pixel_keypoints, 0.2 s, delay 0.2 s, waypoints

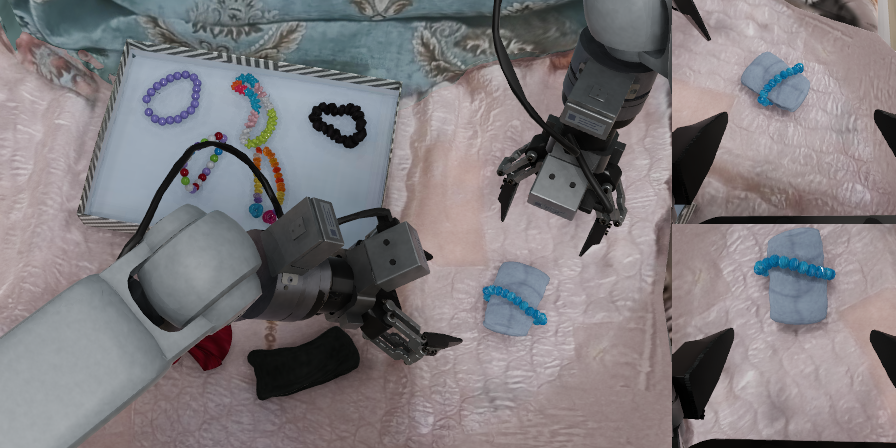R 217 11 1048, -14 68 72, -88 -41 22, 86. L 106 74 988, 75 14 64, 26 84 -48, 94. Camera 1062, 0 -38 -92

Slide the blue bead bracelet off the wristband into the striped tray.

R735405518750554518659503515 L536581500642682498606526501
